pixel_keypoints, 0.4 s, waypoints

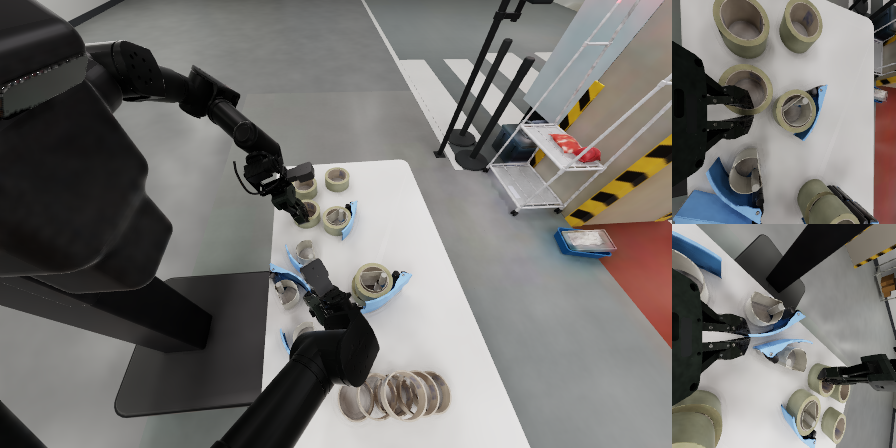R -72 203 705, -38 6 92, 80 -48 36, 2. L -105 -16 847, 40 52 75, 8 80 -60, 12. Camera 717, 0 -60 -80

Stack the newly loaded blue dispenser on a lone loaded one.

R490617500474605502478601498 L447453442467491449468484442
